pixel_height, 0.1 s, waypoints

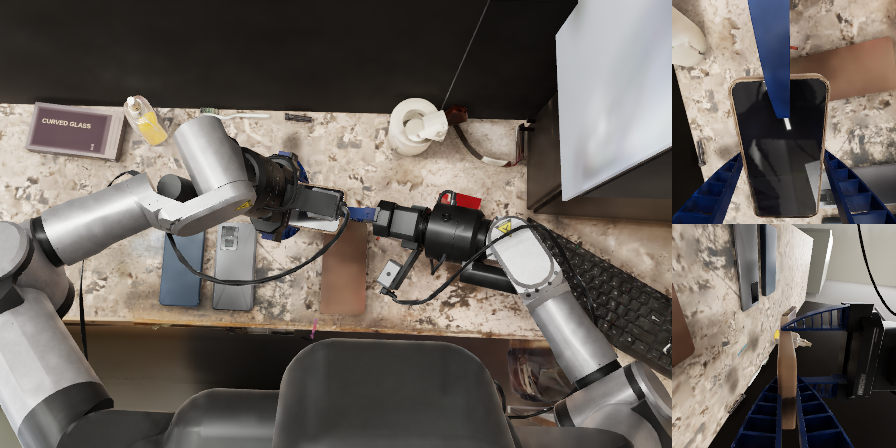R -3 1023 221, -93 30 22, -32 -94 -6, 11. L -64 1035 234, 32 95 5, -19 12 -97, 75. Camera 1164, 0 98 19, 100 0 0

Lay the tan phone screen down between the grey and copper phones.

R334210142459513510489 L296204132500499500527
